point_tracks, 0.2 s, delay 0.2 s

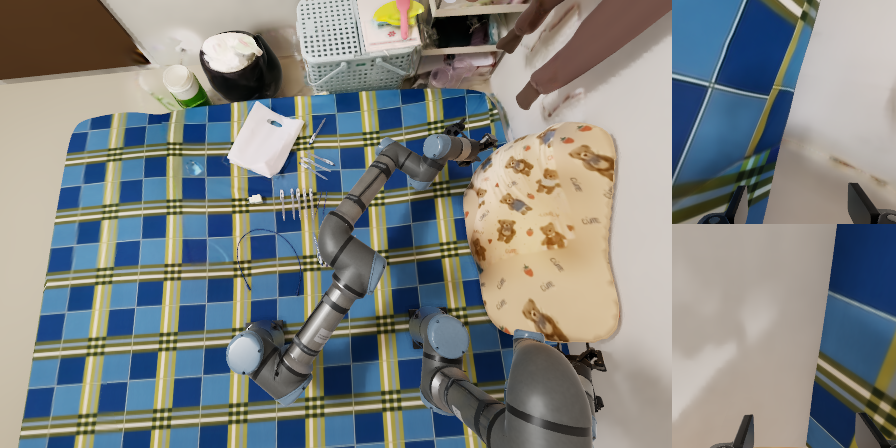R 758 384 942, 57 -36 74, -71 23 66, 71. L 559 -267 1094, 82 -8 57, 46 -52 -72, 71. Camera 1144, -4 -22 -97
0: (574.6, 371.5, 0.853)
1: (591.6, 344.8, 0.912)
2: (556.3, 343.7, 0.972)
10: (468.6, 150.1, 1.025)
11: (497.0, 143.3, 1.062)
12: (476.9, 160.3, 1.127)

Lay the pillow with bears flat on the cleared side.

0: (573.1, 366.4, 0.856)
1: (590.1, 340.0, 0.915)
2: (555.2, 339.2, 0.975)
10: (471.4, 153.3, 1.025)
11: (499.7, 146.6, 1.061)
12: (479.4, 163.3, 1.126)
